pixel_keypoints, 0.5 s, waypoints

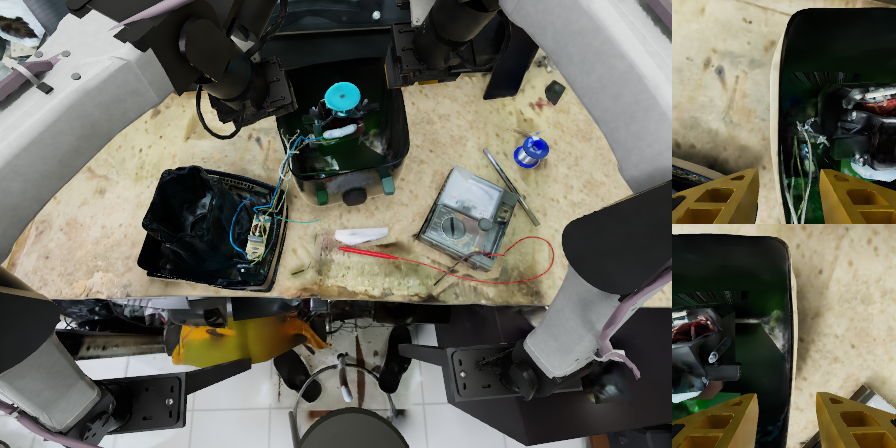R 111 -217 500, -13 3 99, 98 -15 14, 29. L -98 -174 499, 14 -8 99, 96 -25 -15, 30. Camera 611, 1 -32 -95

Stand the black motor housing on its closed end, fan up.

R616216485560292488595288489 L390281445446314454417331458
